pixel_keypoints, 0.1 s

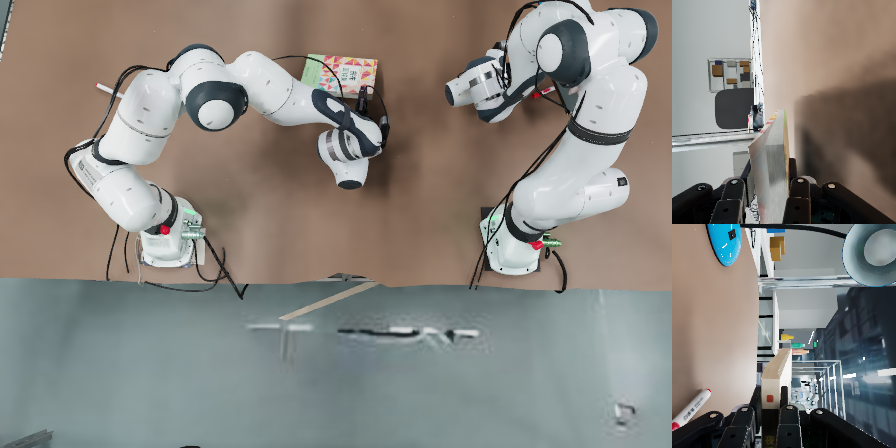R 669 -510 1296, 93 -35 12, 3 -24 -97, 17. L 87 -418 1328, 13 -88 45, -4 45 89, 29. Camera 1268, 0 -23 -97

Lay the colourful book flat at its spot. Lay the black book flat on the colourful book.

R678275500710261494714255507 L523346499526321516529290490
